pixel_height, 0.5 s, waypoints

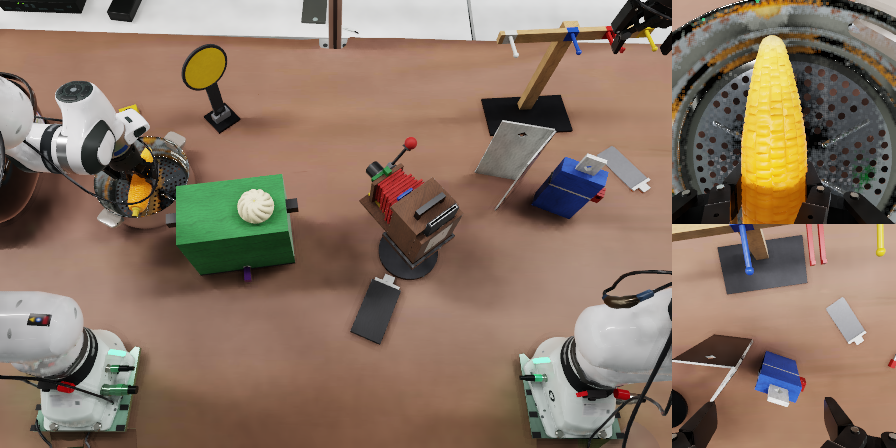R 592 676 682, 1 100 -8, 100 -1 -3, 90. L -499 1067 607, 0 100 0, 100 0 1, 48. Camera 1105, 1 91 42, 100 -1 0

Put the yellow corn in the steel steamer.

L144184034500501500460
